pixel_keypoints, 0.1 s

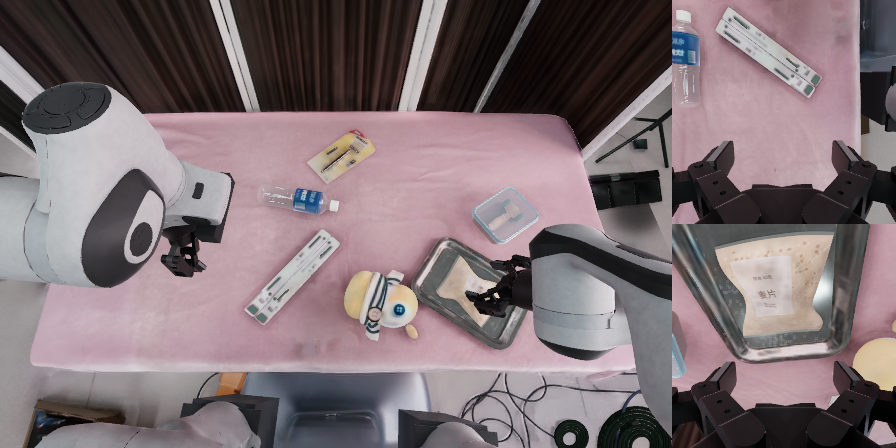R 315 121 773, -39 -1 92, -70 66 -28, 85. L -218 28 601, 2 39 92, -10 92 -39, 85. Camera 873, -1 -40 -92

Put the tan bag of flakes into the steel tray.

R696604483661562486631614487
